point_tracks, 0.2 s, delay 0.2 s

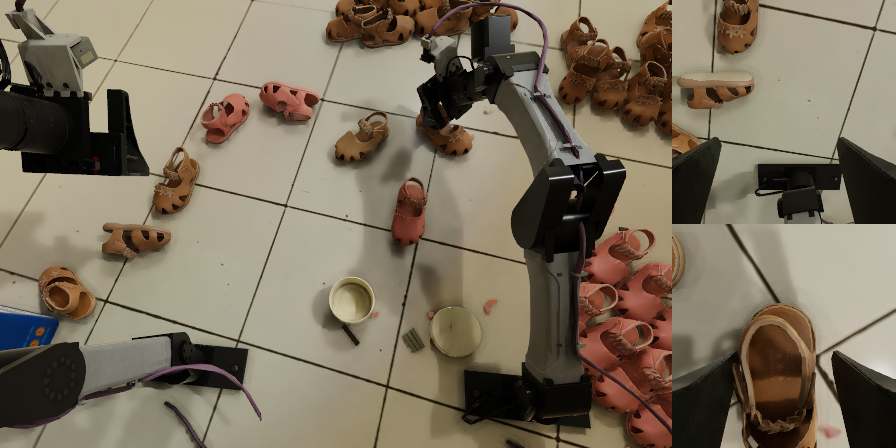R 229 -255 783, -40 -15 91, 74 -64 22, 70. L -315 -83 478, 9 -12 99, 99 6 -9, 87. Camera 707, -5 -34 -94
0: (475.3, 104.3, 0.674)
1: (422.0, 124.4, 0.773)
2: (448.4, 102.4, 0.793)
10: (27.5, 158.7, 0.359)
11: (148.1, 166.2, 0.473)
12: (76.7, 163.1, 0.482)

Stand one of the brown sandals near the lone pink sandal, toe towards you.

0: (472.1, 103.6, 0.672)
1: (422.8, 120.6, 0.775)
2: (443.1, 103.8, 0.788)
10: (27.4, 158.6, 0.359)
11: (148.0, 166.0, 0.473)
12: (76.6, 162.9, 0.482)
